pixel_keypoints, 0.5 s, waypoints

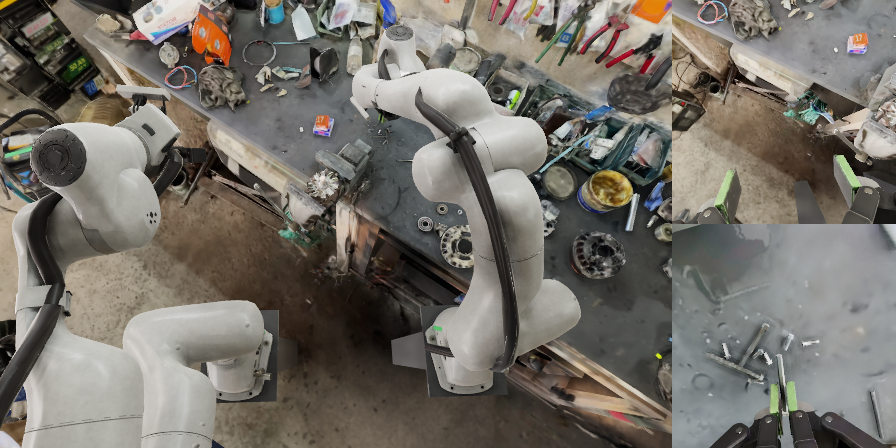R 155 -347 1225, 1 34 94, -65 -72 26, 8. L -329 -142 779, 0 -18 98, 100 -1 0, 87. Camera 1088, -1 -33 -94

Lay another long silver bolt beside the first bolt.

R570339477565376480563369479
